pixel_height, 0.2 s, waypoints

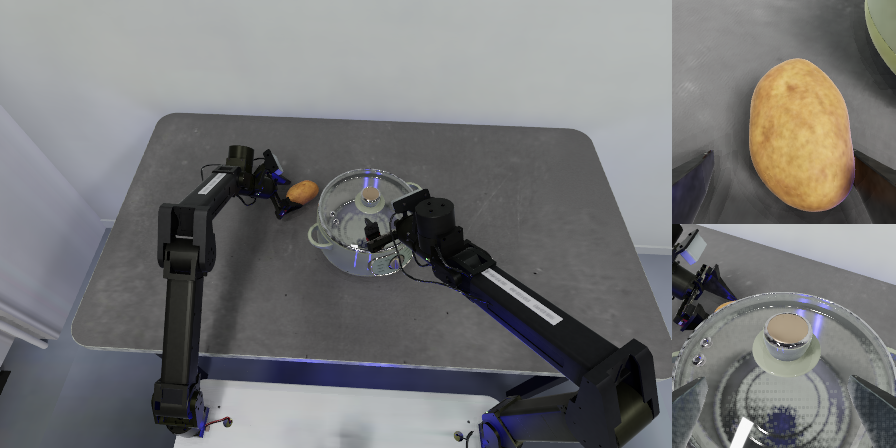R 107 691 474, -41 48 78, 89 0 46, 88. L -119 890 676, 69 65 31, 41 -1 -91, 88. Camera 915, 0 84 54, 100 0 0

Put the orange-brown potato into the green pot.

R387214224500500500500 L292194023500500500500
